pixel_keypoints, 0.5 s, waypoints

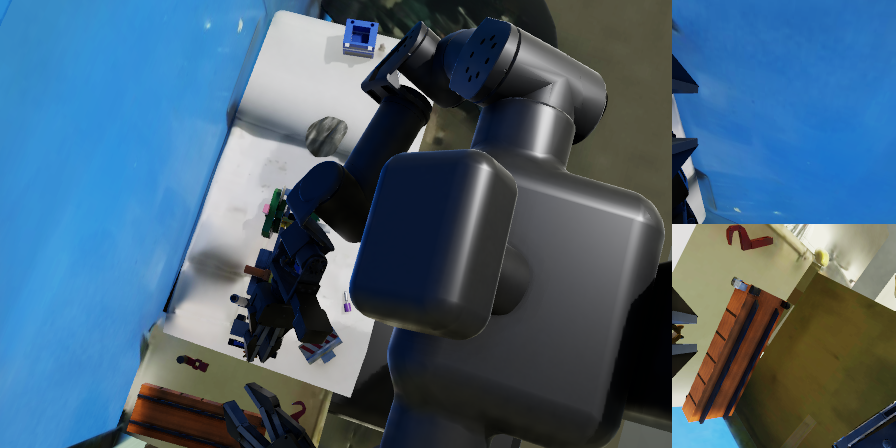R -131 211 992, -41 82 39, -84 -17 -51, 15. L -132 253 849, -60 -73 32, 74 -66 -14, 34. Camera 1150, 0 -19 -98

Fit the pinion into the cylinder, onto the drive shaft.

R467491504440593461433592461 L481773559438663520425687559
